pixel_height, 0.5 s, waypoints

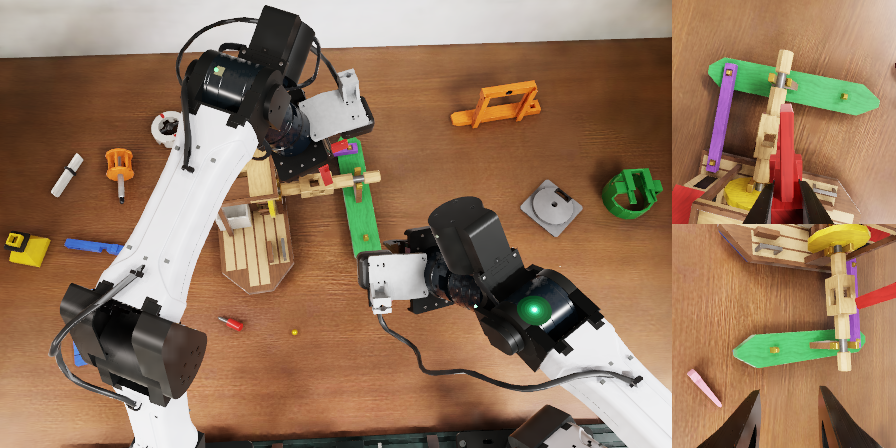R 80 700 239, -46 76 46, -8 -55 83, 26. L -23 660 370, 34 92 22, 35 9 -93, 11. Camera 914, 0 93 37, 100 0 0

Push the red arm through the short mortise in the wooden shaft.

R396259202498500497501 L313150244502518515489
